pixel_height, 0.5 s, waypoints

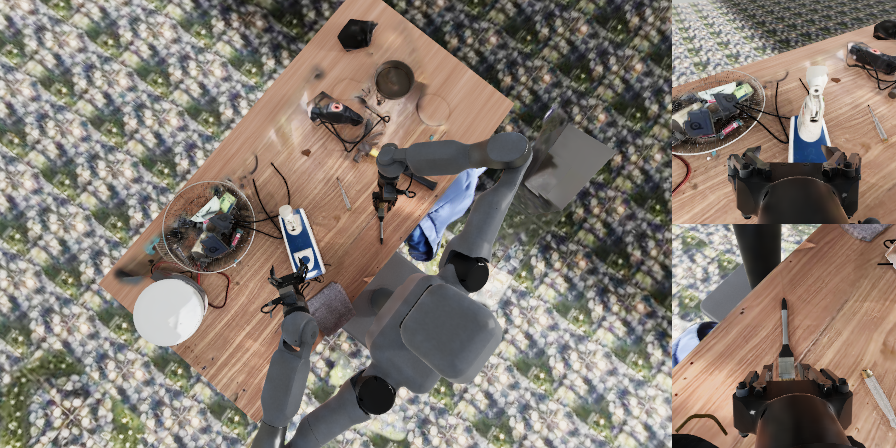R 181 1464 201, 1 91 -42, -100 1 -1, 35. L -168 1291 8, -23 73 65, 94 -1 35, 88. Camera 1487, 0 99 10, 100 0 0

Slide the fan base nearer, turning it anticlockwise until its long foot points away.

R383204077500500501501 L296238186493505499500
